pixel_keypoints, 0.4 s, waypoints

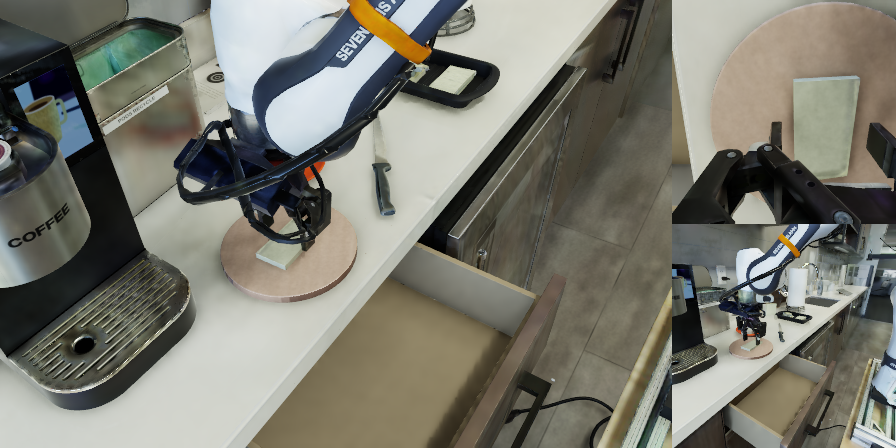R -65 12 801, 5 72 69, -82 -37 44, 66. Camera 790, -5 -73 -68

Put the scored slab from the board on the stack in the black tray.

R438420514476543510423506512
